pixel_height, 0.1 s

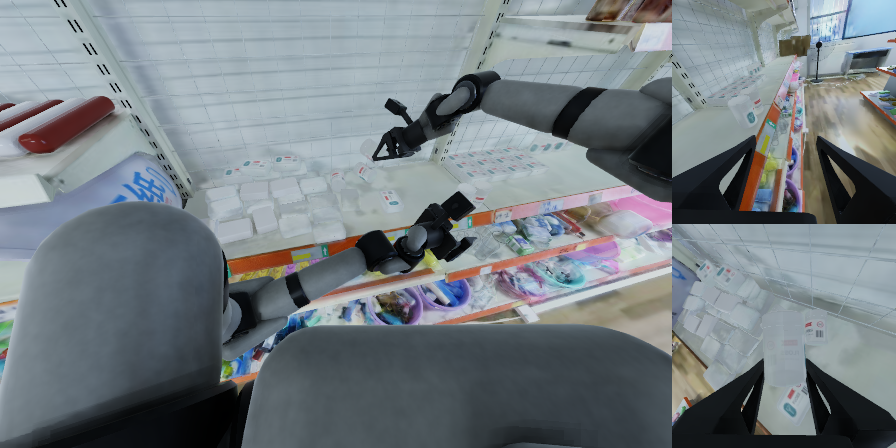R 130 303 554, -62 72 32, 69 30 66, 48. L 297 367 340, 91 17 38, 36 13 -92, 74. Base. Camera 434, 0 72 69, 100 -1 0

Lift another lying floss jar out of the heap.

R392153138506502504482 L460227067500500500501 B500500501
